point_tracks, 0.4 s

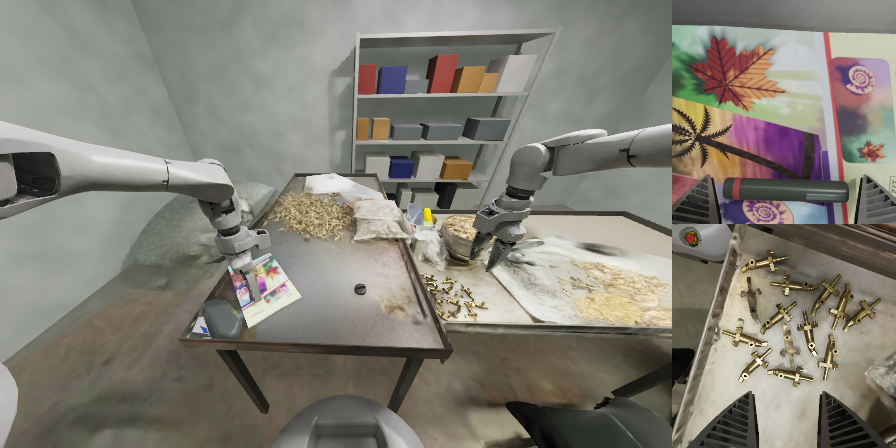R 483 126 642, 1 84 54, -29 -51 81, 49. L -291 219 669, 1 84 54, 64 41 -65, 110. Base. Camera 573, -1 -84 -54
0: (497.4, 232.2, 0.577)
1: (491.3, 269.2, 0.614)
2: (472.5, 255.1, 0.670)
10: (242.5, 261.9, 0.604)
11: (258.9, 299.9, 0.627)
12: (245.6, 276.3, 0.711)
base: (0.000, 0.000, 0.000)

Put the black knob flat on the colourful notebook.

0: (497.3, 232.2, 0.577)
1: (491.4, 269.2, 0.614)
2: (472.4, 255.0, 0.670)
10: (245.6, 255.9, 0.590)
11: (262.4, 295.1, 0.612)
12: (248.6, 271.5, 0.698)
